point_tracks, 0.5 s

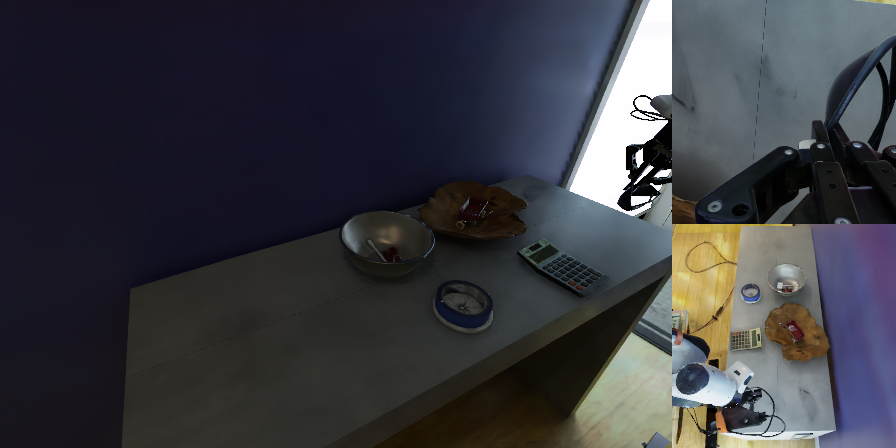R 704 -89 777, -15 70 70, 54 65 -54, 8. Camera 458, -1 -85 -53
0: (675.9, 142.8, 0.693)
1: (625.7, 183.4, 0.785)
2: (637.8, 190.3, 0.770)

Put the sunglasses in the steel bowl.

0: (633.0, 137.3, 0.659)
1: (588.0, 180.9, 0.750)
2: (596.2, 186.1, 0.739)
